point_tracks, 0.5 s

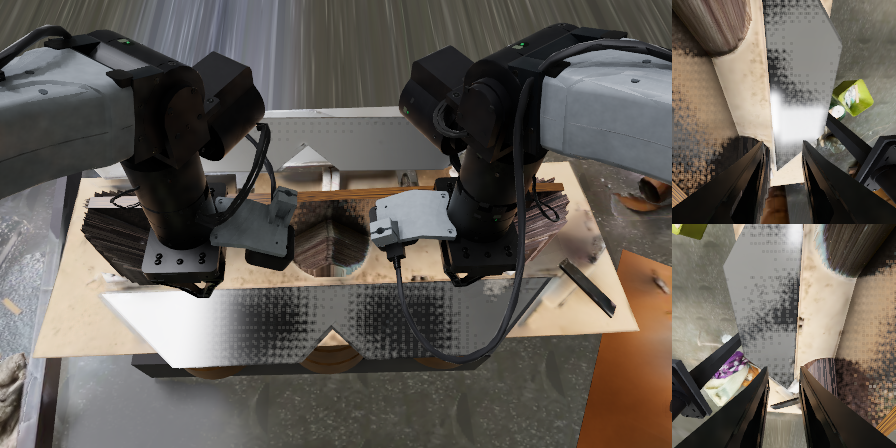R 133 45 514, 1 58 82, -4 -82 58, 33. L -142 52 510, -3 58 81, 4 81 -58, 41. Camera 547, 1 -49 -87
0: (486.7, 196.3, 0.416)
1: (463.6, 286.9, 0.499)
2: (454.2, 244.7, 0.529)
10: (178.2, 202.9, 0.413)
11: (201.4, 297.1, 0.493)
12: (207.9, 248.2, 0.528)

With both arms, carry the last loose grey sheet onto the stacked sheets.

0: (464.6, 217.8, 0.461)
1: (446.5, 298.7, 0.542)
2: (438.6, 259.6, 0.573)
10: (192.1, 227.8, 0.452)
11: (213.5, 310.8, 0.532)
12: (218.5, 264.8, 0.567)
